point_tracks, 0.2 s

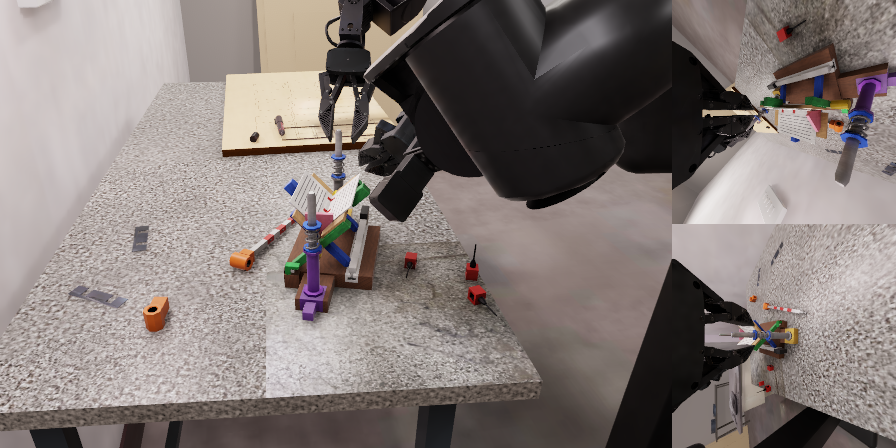R 10 -160 982, -10 96 -27, 99 7 -13, 37. L 54 -99 861, -41 7 91, -73 -63 -27, 8. Camera 499, 0 -88 -48
0: (348.2, 75.3, 1.014)
1: (326.0, 133.9, 0.986)
2: (357.4, 135.5, 0.978)
10: (410.6, 145.6, 0.752)
11: (363.8, 155.0, 0.857)
12: (376.5, 166.9, 0.865)

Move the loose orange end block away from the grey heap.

0: (348.1, 75.3, 1.014)
1: (325.8, 133.8, 0.986)
2: (357.5, 135.4, 0.978)
10: (406.2, 141.5, 0.736)
11: (355.7, 153.9, 0.838)
12: (369.2, 164.9, 0.847)
